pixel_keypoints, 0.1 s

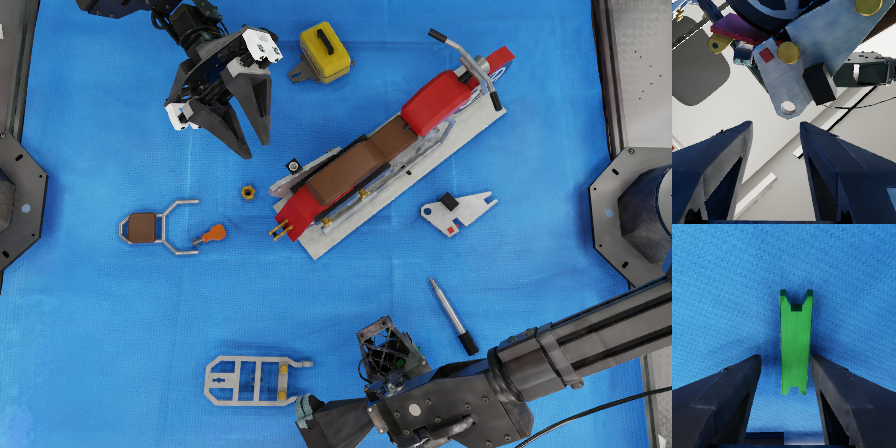R 90 188 642, 14 10 99, -49 -86 16, 27. L -98 -98 569, 49 87 -4, 76 -45 -48, 25. Camera 675, 4 -19 -98

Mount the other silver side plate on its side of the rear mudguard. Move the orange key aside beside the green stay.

R570750436580745447557691450 L370234466420372474398392500
